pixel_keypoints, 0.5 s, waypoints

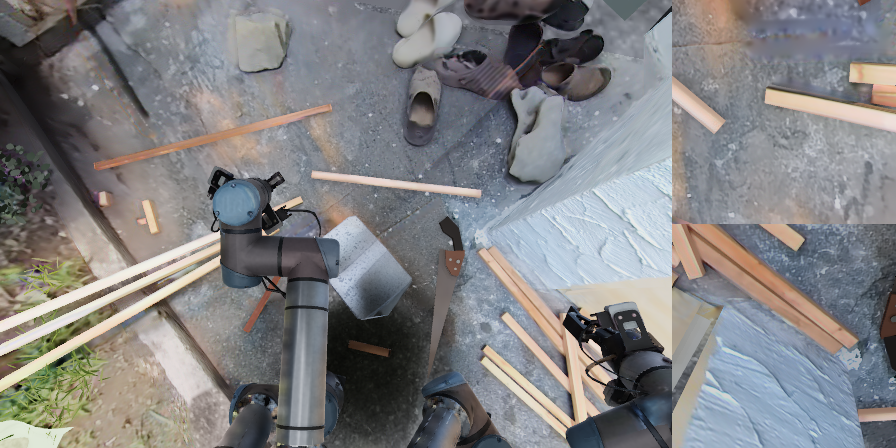R 523 185 780, 15 -29 95, -97 -23 9, 87. L -184 -84 957, -4 -16 99, -83 55 5, 55. Camera 1242, 0 -20 -98

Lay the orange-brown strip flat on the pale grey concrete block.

L385389643388421625399380630
